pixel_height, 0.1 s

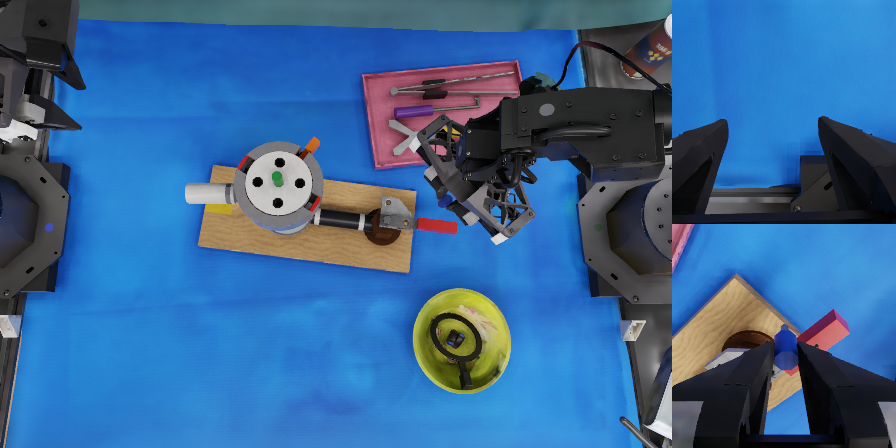R 163 556 154, -1 100 0, 63 0 -77, 12. L -295 505 251, 25 97 -1, 2 -2 -100, 47. Camera 668, 3 98 21, 100 -3 0

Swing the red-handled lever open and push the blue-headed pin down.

R455189132500501497488 L073104163500500500501
